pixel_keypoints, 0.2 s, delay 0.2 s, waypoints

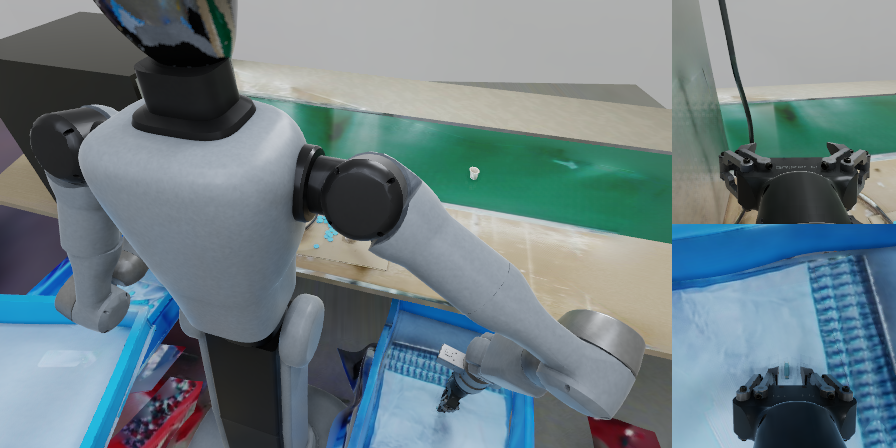R 283 485 1031, -15 67 73, 48 -59 64, 31. L -235 -215 1214, 39 -39 83, 91 29 -30, 102. Camera 862, 0 -73 -68

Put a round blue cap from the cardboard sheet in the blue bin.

R614692452597741449598708459
